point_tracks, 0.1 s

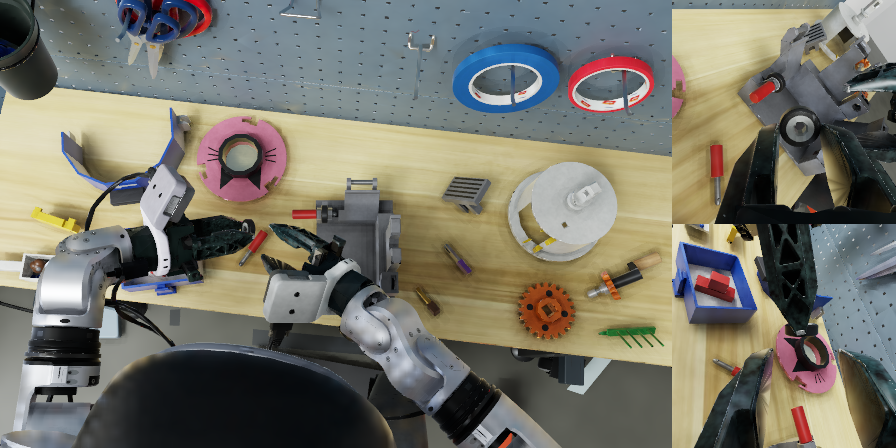R -71 24 683, -76 -44 47, 27 -88 -39, 37. L -111 9 699, 85 -16 51, 52 48 -71, 23. Camera 811, 0 -23 -97
0: (355.6, 298.3, 0.626)
1: (267.9, 266.4, 0.694)
2: (279.6, 223.1, 0.672)
10: (135.6, 250.9, 0.638)
11: (248.2, 241.0, 0.683)
12: (233.2, 222.9, 0.714)

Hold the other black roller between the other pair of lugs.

0: (353.4, 299.6, 0.626)
1: (265.1, 268.2, 0.693)
2: (276.9, 223.9, 0.671)
10: (134.0, 252.9, 0.638)
11: (245.9, 241.3, 0.684)
12: (232.8, 225.7, 0.712)
